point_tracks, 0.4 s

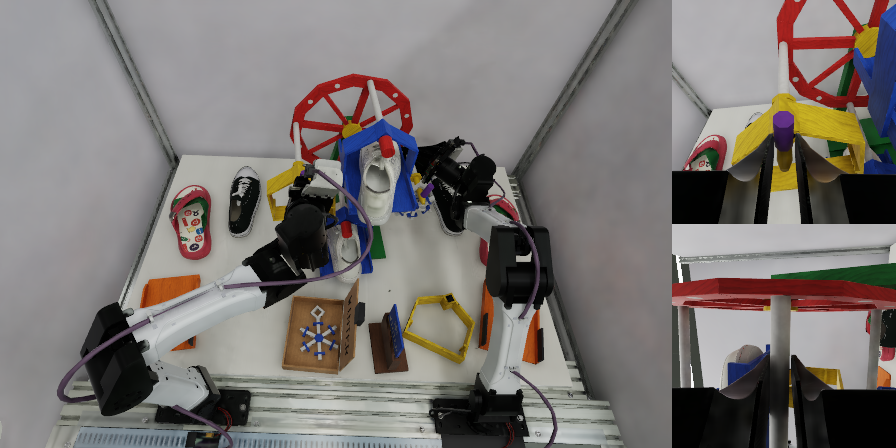R 174 -179 932, -76 -62 21, -23 55 81, 14. L -66 -82 750, -9 -85 53, 96 7 28, 14. Camera 931, 3 -57 -82
0: (445.2, 180.7, 0.907)
1: (408.4, 147.3, 0.918)
2: (403.3, 156.9, 0.945)
10: (305.6, 234.6, 0.686)
11: (311.2, 184.1, 0.754)
12: (294.5, 182.3, 0.745)

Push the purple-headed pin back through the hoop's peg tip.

0: (441.9, 184.7, 0.916)
1: (403.6, 155.1, 0.938)
2: (400.9, 160.8, 0.953)
10: (304.2, 241.0, 0.705)
11: (305.0, 193.0, 0.777)
12: (295.7, 191.5, 0.770)
